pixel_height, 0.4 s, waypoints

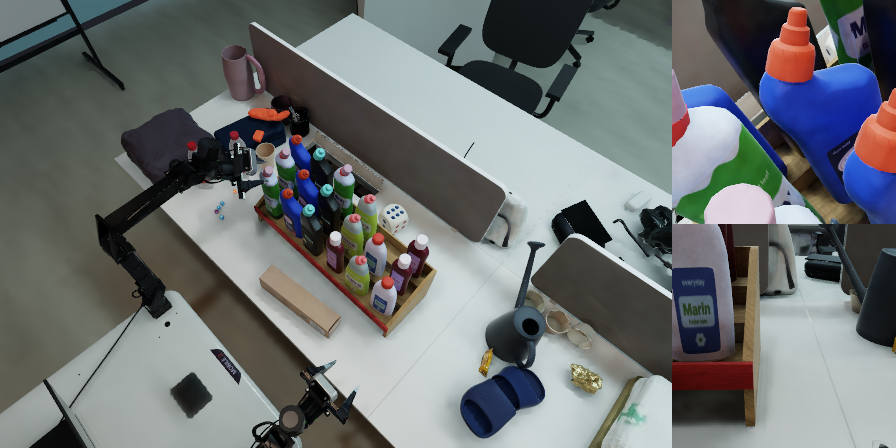R 28 1190 262, 73 3 68, 68 -2 -73, 88. L -215 1029 827, 86 41 29, 13 39 -91, 58. Camera 1364, 0 85 53, 100 -1 0

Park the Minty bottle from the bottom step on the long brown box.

R344377175 L270171328501498499485
